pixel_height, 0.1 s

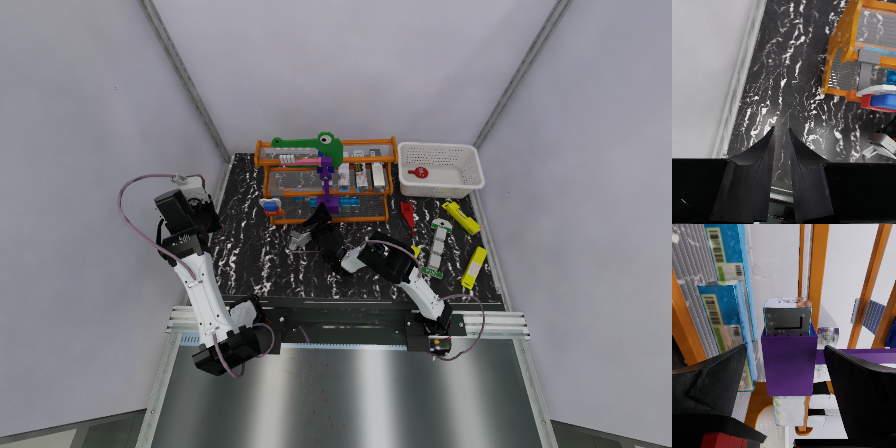R -61 857 537, -36 -1 93, -2 -100 -2, 84. L -374 678 409, -16 57 81, 98 -1 20, 15. Camera 975, -1 87 49, 100 1 0

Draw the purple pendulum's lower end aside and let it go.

R320210122500500500501 L214216297500500500499
